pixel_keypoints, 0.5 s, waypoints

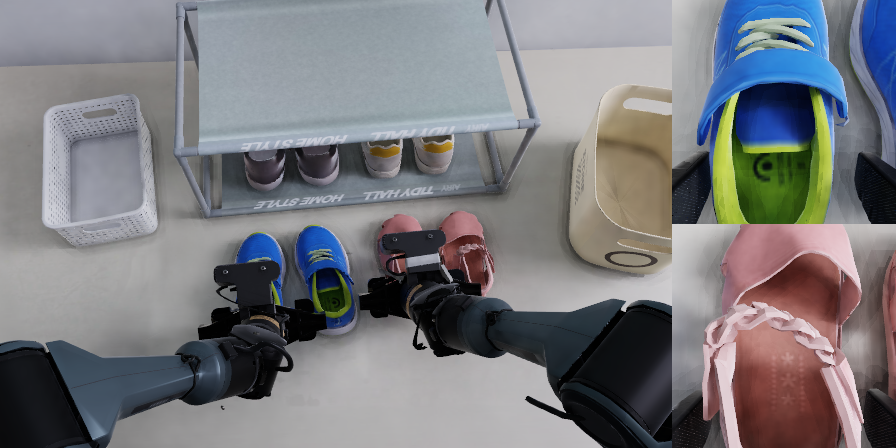R 108 91 879, -5 -6 100, 99 -10 4, 81. L -97 126 848, -5 -8 100, 99 -10 4, 82. Camera 855, 0 -43 -90

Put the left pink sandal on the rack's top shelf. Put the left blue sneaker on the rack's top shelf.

R588611500537594500608582500 L422670503464631503389643501
